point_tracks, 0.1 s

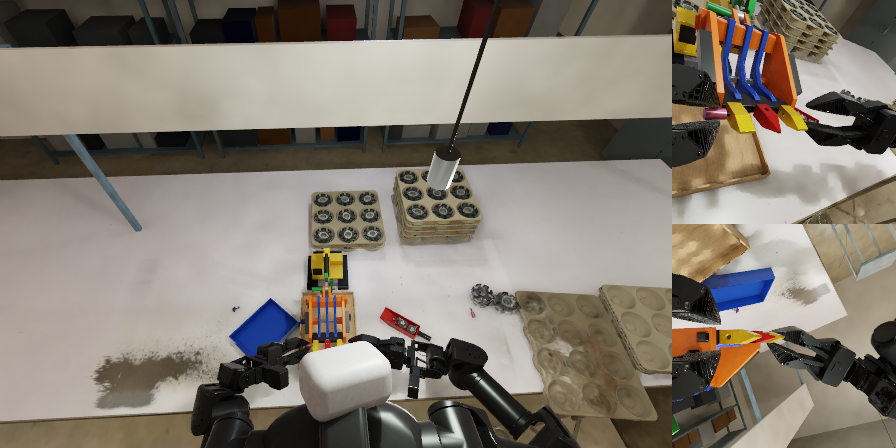R 50 381 1026, -97 -10 21, -1 -89 -46, 26. L -93 384 1020, 68 -1 74, 3 100 -2, 11. Camera 1258, 0 -64 -77
0: (390.1, 352.0, 1.001)
1: (351.7, 349.9, 1.037)
2: (351.9, 339.5, 1.016)
10: (275.0, 358.3, 0.932)
11: (306.3, 351.4, 1.020)
12: (306.0, 341.4, 1.020)

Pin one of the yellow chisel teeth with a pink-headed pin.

0: (390.1, 352.0, 1.001)
1: (351.6, 350.0, 1.037)
2: (351.9, 339.5, 1.016)
10: (276.1, 355.7, 0.932)
11: (307.7, 349.6, 1.018)
12: (307.5, 343.1, 1.020)
